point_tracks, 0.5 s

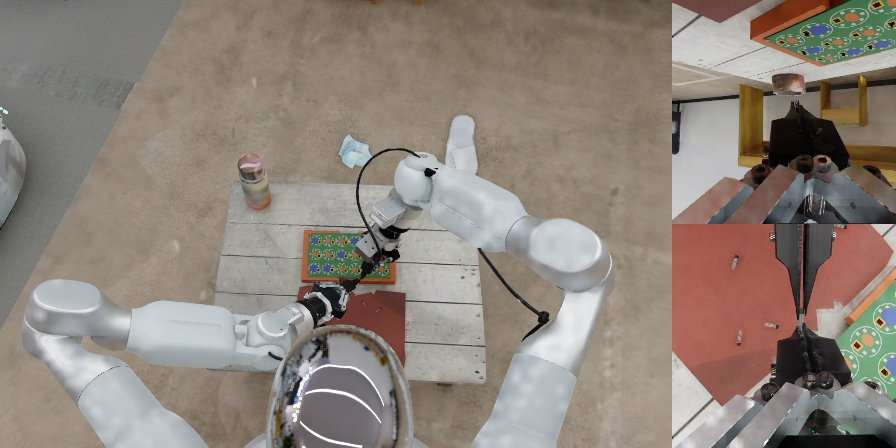R 61 120 1277, -35 71 62, -70 -63 34, 2. L 49 129 1270, 63 -32 71, -70 -63 33, 2. Camera 1602, -1 -46 -89
0: (383.7, 240.3, 1.203)
1: (366.1, 279.8, 1.274)
2: (359.3, 273.5, 1.281)
10: (323.3, 303.5, 1.185)
11: (354.0, 277.9, 1.274)
12: (361.1, 284.5, 1.266)

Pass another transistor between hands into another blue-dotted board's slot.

0: (384.7, 240.8, 1.200)
1: (368.3, 281.2, 1.271)
2: (359.4, 272.8, 1.280)
10: (321.5, 301.8, 1.181)
11: (352.9, 279.0, 1.272)
12: (358.9, 285.3, 1.265)
